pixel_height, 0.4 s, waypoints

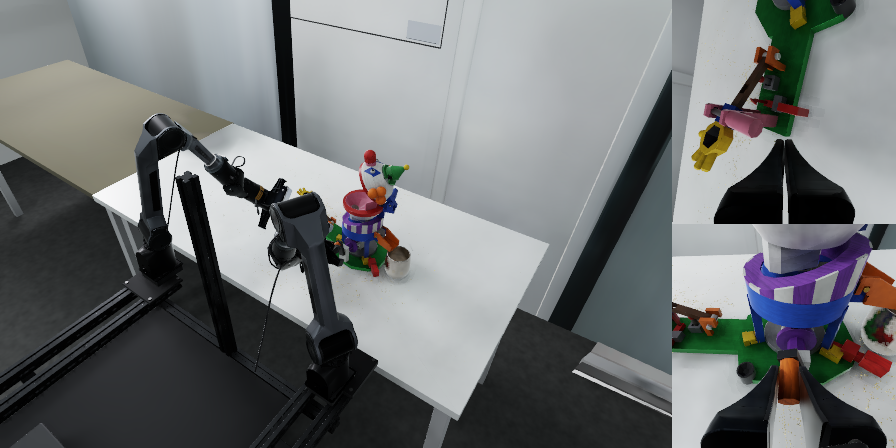R -1 868 956, 58 49 65, 74 1 -67, 15. L -143 874 1125, 65 71 29, -36 61 -70, 0. Camera 948, 0 63 77, 100 -1 0

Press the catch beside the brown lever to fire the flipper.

R337249079498501499485 L289212074500500500500
